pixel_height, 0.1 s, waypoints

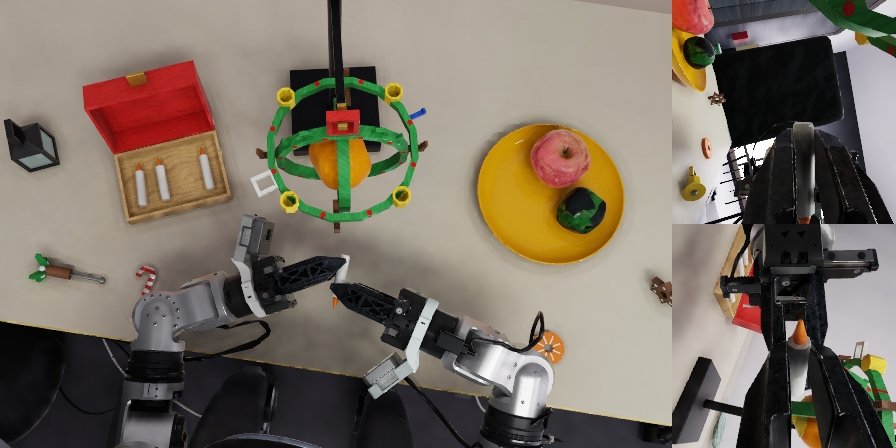R 6 706 97, -90 12 42, -21 -96 -18, 10. L 2 702 125, 93 -25 26, -21 -96 -17, 10. Camera 828, 0 97 24, 100 0 0

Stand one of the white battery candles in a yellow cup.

R342290123500500501490 L338264128500500500512
